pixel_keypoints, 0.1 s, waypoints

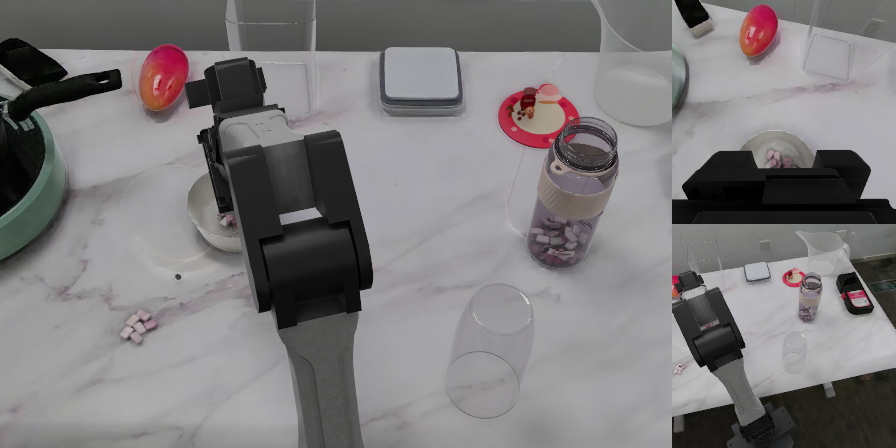R -114 -21 1173, -17 10 98, 95 -23 19, 26. Camera 941, 0 -62 -79

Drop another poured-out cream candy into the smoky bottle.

R409423457380445461419424462
